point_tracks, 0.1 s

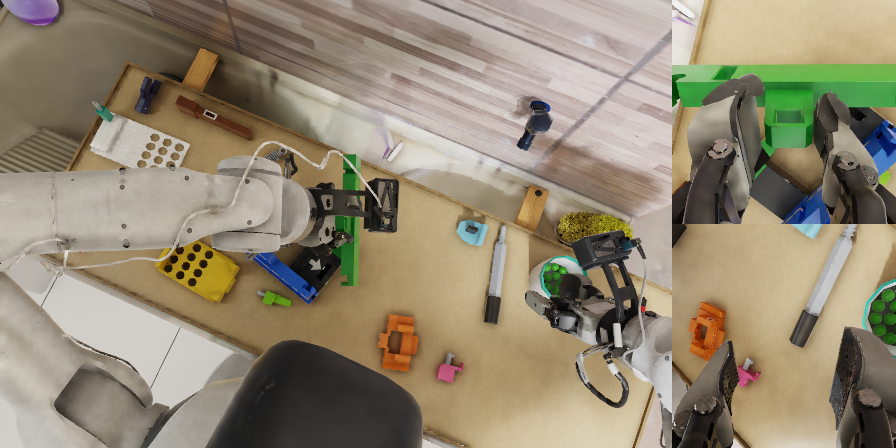R 301 99 869, -44 -29 85, 90 -15 42, 58. L 13 -1 901, 47 8 88, -2 100 -7, 29. Camera 1060, 0 -21 -98
0: (617.1, 329.8, 0.767)
1: (525.8, 298.5, 0.853)
2: (567.3, 287.9, 0.885)
10: (303.4, 216.0, 0.795)
11: (344.6, 239.6, 0.899)
12: (345.4, 206.7, 0.903)

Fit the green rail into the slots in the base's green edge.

0: (635.1, 337.4, 0.754)
1: (544.3, 308.5, 0.849)
2: (589.7, 294.7, 0.874)
10: (299.4, 217.0, 0.796)
11: (339.6, 228.4, 0.903)
12: (338.2, 215.0, 0.905)
